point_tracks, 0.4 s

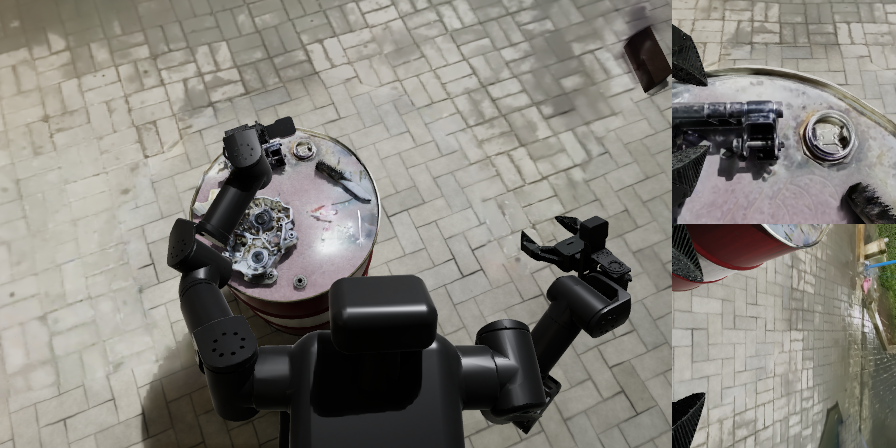R 504 -5 1153, -31 -51 80, 92 -37 12, 95. L -234 -220 1350, -4 -4 100, 33 94 5, 55. Camera 1298, -1 -34 -94
0: (567.5, 248.1, 1.057)
1: (514.1, 230.1, 1.146)
2: (553.3, 213.7, 1.160)
10: (251.6, 144.9, 1.230)
11: (261.7, 162.3, 1.352)
12: (253.1, 138.3, 1.348)

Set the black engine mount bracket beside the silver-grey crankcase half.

10: (251.7, 144.9, 1.245)
11: (261.5, 162.1, 1.366)
12: (253.1, 138.4, 1.363)
